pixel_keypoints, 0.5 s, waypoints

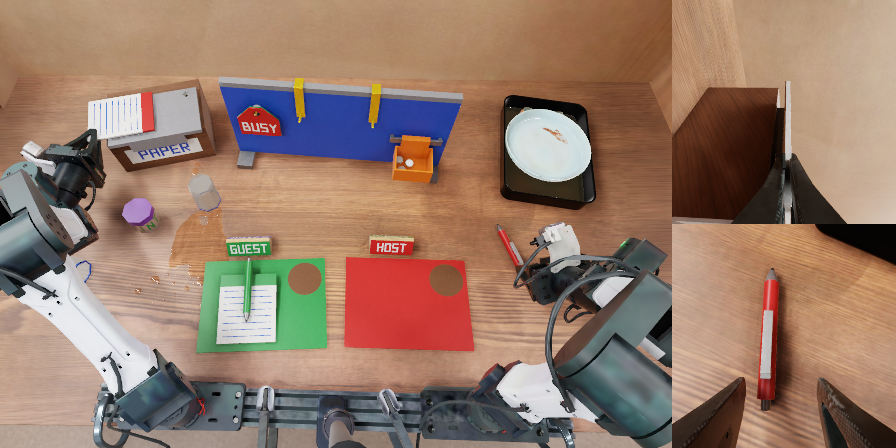R 377 82 819, -17 -18 97, 95 -28 11, 50. L -485 -175 853, 11 -86 49, 2 -50 -87, 5. Camera 799, 1 -45 -89

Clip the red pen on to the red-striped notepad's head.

R731601518670581514704565518 L233442500256364503261373497
